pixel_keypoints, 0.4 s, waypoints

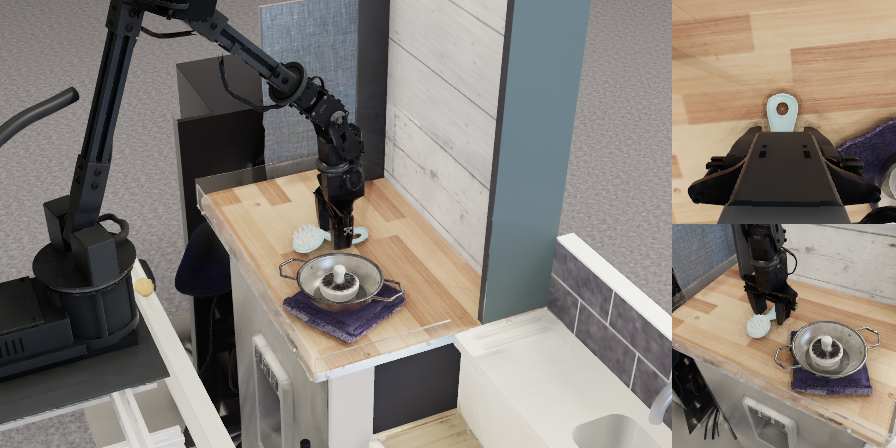R -2 7 1277, 3 83 55, 32 51 -80, 41. Camera 716, 0 -84 -54

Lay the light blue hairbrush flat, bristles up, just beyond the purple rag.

R494388501494508489499521514
